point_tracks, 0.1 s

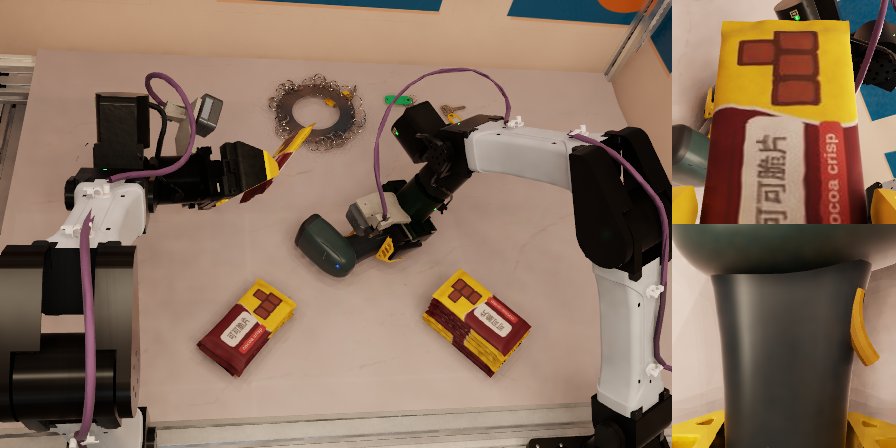R 60 27 1075, -57 59 57, -49 -80 34, 38. L -100 -61 876, 84 -9 53, 52 -17 -84, 66. Camera 887, 14 -58 -80
0: (425.1, 193.0, 1.007)
1: (384.9, 256.6, 1.065)
2: (365.6, 226.1, 1.085)
10: (163.8, 180.5, 0.812)
11: (271.6, 167.0, 0.840)
12: (242.9, 182.5, 0.912)

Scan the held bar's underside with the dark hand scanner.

0: (424.8, 192.3, 1.012)
1: (392.1, 264.7, 1.065)
2: (362.5, 218.0, 1.098)
10: (178.0, 180.8, 0.827)
11: (276.4, 184.8, 0.873)
12: (260.6, 185.2, 0.910)
